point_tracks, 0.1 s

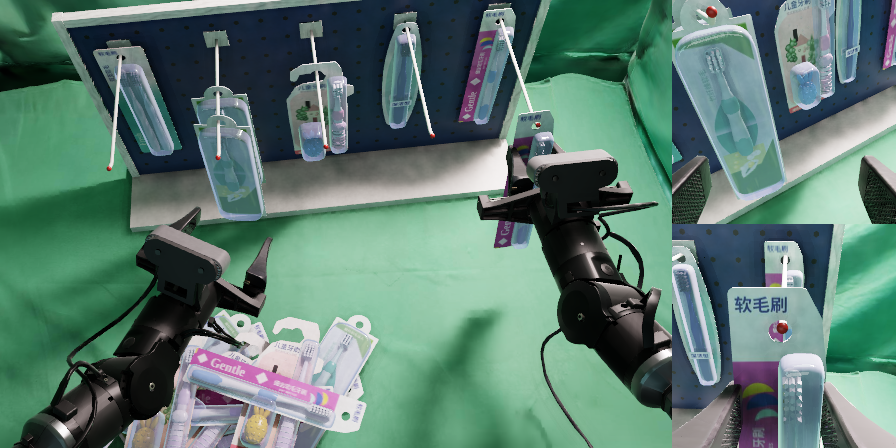R 225 -78 776, -11 -73 67, 99 -12 4, 40. L -122 12 777, 33 -68 65, 92 39 -7, 83. Camera 908, -2 -49 -87
0: (568.8, 233.7, 0.695)
1: (507.3, 158.8, 0.775)
2: (558.6, 152.9, 0.777)
10: (178.7, 315.1, 0.699)
11: (270.3, 251.8, 0.774)
12: (188.7, 217.2, 0.781)

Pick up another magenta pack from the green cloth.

0: (560.6, 220.3, 0.714)
1: (507.3, 144.9, 0.790)
2: (548.5, 140.3, 0.792)
10: (164.2, 332.6, 0.680)
11: (269.8, 308.9, 0.766)
12: (203.9, 249.2, 0.782)
